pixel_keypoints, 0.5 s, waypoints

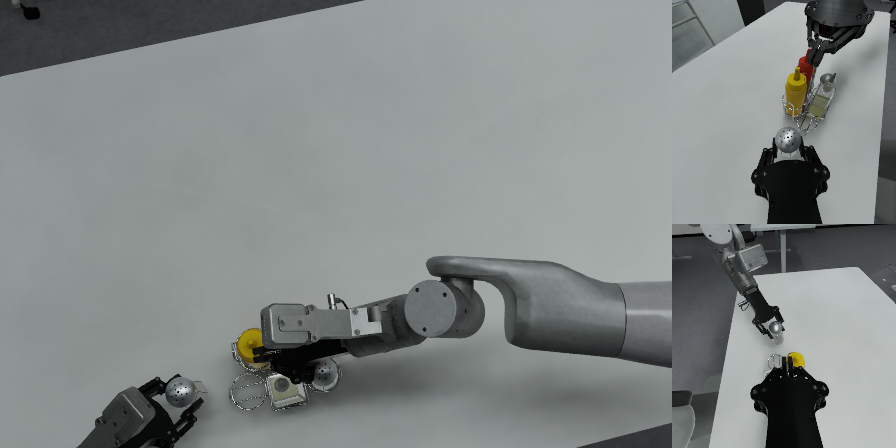R -90 163 847, -82 28 50, -15 -95 28, 3. L -210 233 914, 55 -37 75, 71 67 -19, 38. Camera 1030, 0 -29 -96

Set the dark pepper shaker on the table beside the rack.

R513662495437722492432661501 L284839538370790532333731536
